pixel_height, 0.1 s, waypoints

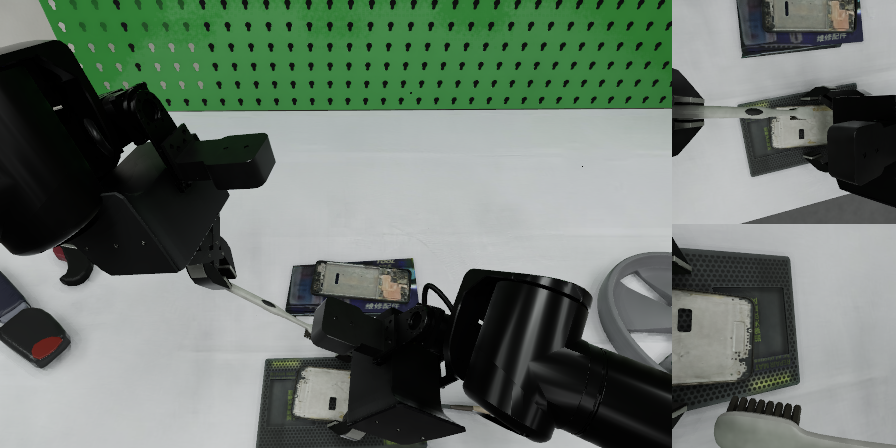R 6 564 235, -55 83 6, 10 0 99, 89. L -132 380 294, 28 95 -10, -18 -5 -98, 10. Camera 580, 0 71 71, 100 -1 0

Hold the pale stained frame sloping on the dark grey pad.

R338391019500500501501 L220275200499500499493
